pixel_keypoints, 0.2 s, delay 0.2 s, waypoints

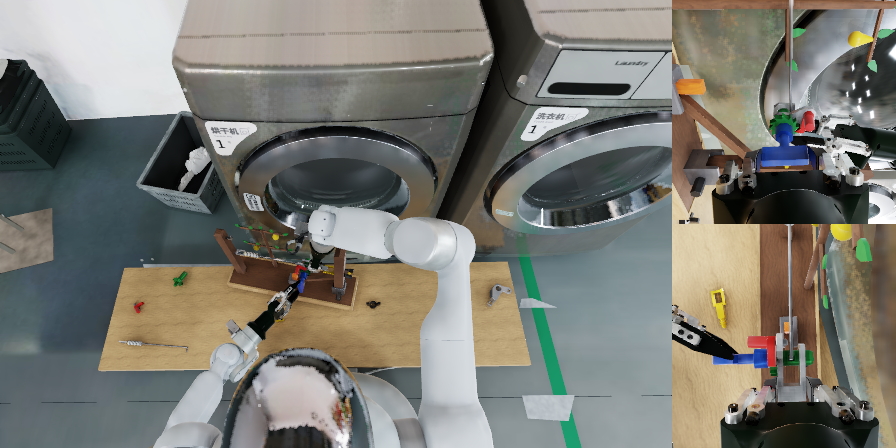R -71 136 1259, -17 45 88, 21 -85 48, 30. L -117 196 1236, 65 -66 37, -4 -52 -85, 52. Camera 1491, -2 -47 -88

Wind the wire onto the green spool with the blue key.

R483543500477568506479559495 L435634485462590512461596484
